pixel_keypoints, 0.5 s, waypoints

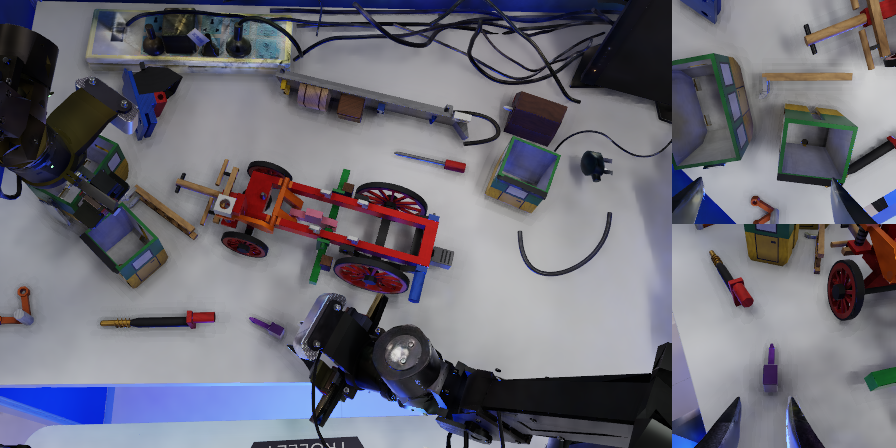R -40 141 807, -79 -21 58, 47 -80 36, 29. L -292 -44 758, 4 23 97, 80 58 -17, 77. Camera 856, 6 -38 -92

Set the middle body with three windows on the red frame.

R547719500457698499478643502 L165407561259449558198395552
